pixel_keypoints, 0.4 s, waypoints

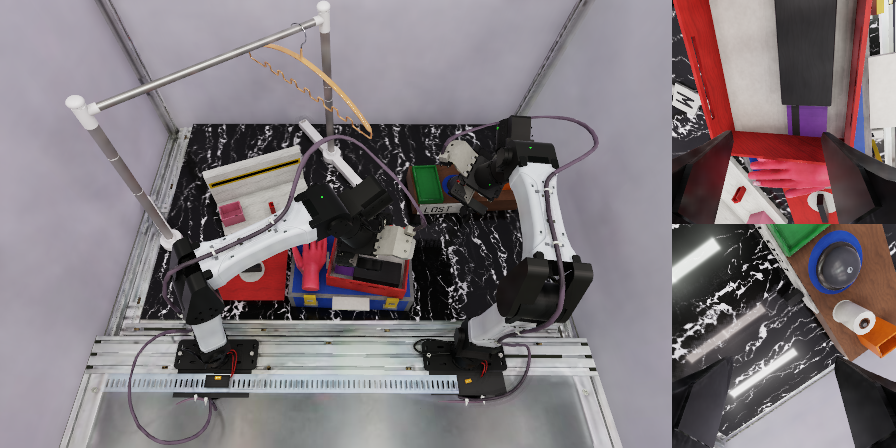R 346 -76 897, -18 10 98, 50 -85 17, 84. L 56 51 832, 44 37 82, -25 93 -28, 72. Camera 947, 0 -50 -86

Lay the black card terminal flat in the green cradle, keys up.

R676457478625485478653436478 L515510519528574503533525521
